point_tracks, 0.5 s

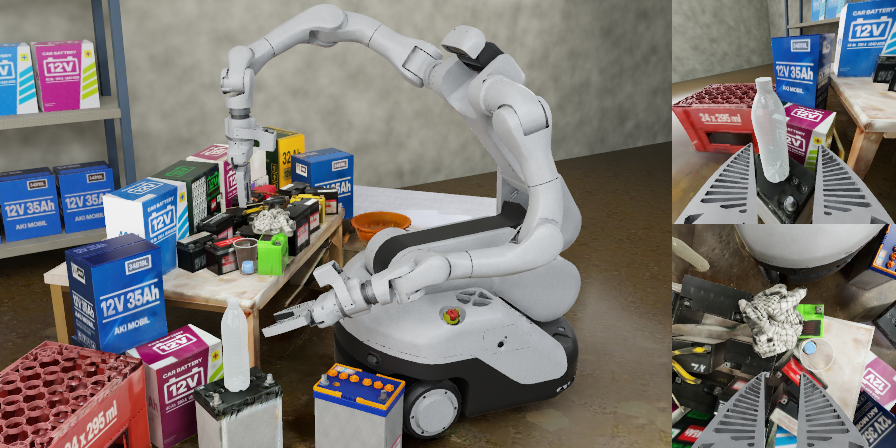R -259 -70 2124, 1 93 36, -10 36 -93, 43. L -146 236 1771, -90 33 30, 21 -27 94, 79. Camera 861, 0 -94 -34
0: (242.9, 158.6, 2.082)
1: (247.3, 195.8, 2.154)
2: (242.5, 203.1, 2.095)
10: (319.5, 308.9, 1.735)
11: (280.5, 315.7, 1.818)
12: (268.2, 332.4, 1.725)

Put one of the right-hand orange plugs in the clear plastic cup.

0: (243.1, 138.3, 2.158)
1: (247.7, 174.3, 2.237)
2: (242.0, 182.1, 2.164)
10: (314.6, 296.5, 1.703)
11: (299.6, 318.1, 1.807)
12: (275.1, 328.9, 1.741)
